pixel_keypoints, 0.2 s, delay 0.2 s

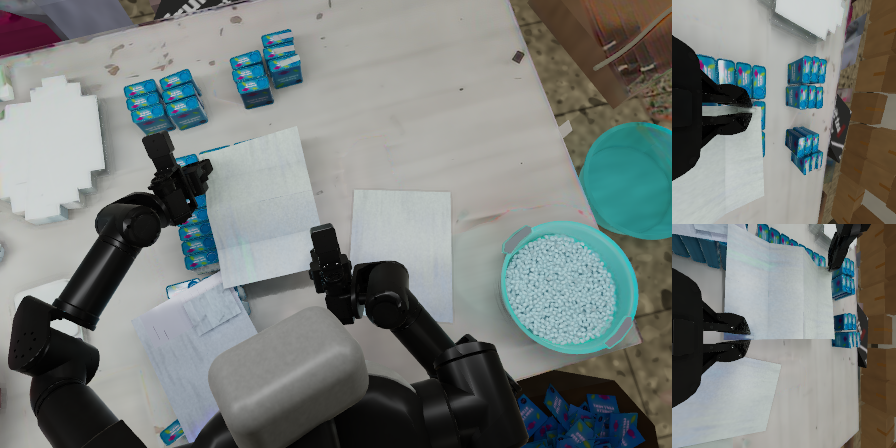R -28 54 1183, -13 -35 93, 97 -24 5, 9. L -325 -145 1233, 1 -42 91, 96 -25 -12, 9. Camera 1335, 0 -21 -98

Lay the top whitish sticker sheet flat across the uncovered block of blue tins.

R482564502473532502481530502 L340433501358406501351410501
